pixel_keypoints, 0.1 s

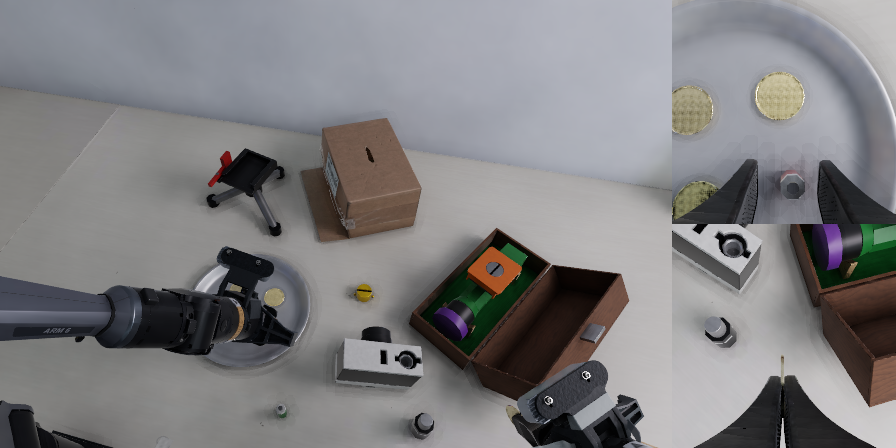R 213 225 503, -27 11 96, 87 -40 29, 1. L -120 145 704, 18 18 97, 92 31 -23, 32. Camera 688, 0 -60 -80

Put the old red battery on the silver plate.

R782860500684804501694793499 L392637488436644490410627489
